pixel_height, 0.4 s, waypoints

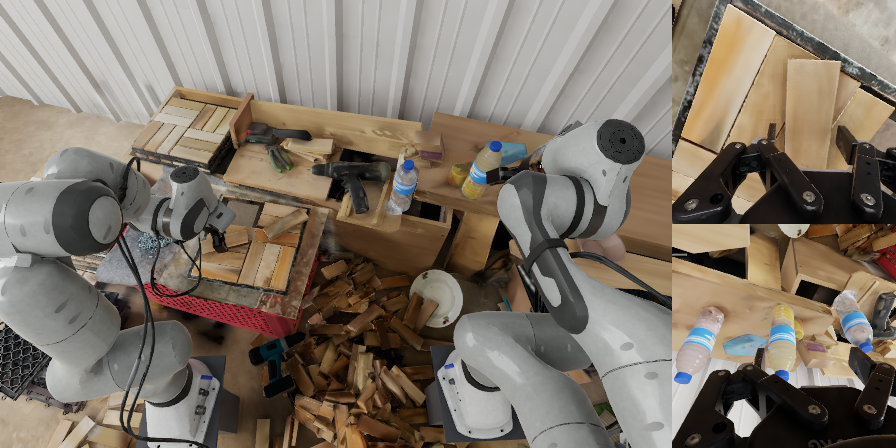R 387 706 537, -2 88 47, -100 0 -3, 87. L -377 1061 579, 0 100 0, -27 0 96, 64. Camera 1104, -2 86 52, 100 2 0

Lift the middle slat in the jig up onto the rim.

R511181398500500500501 L224241042500499500460
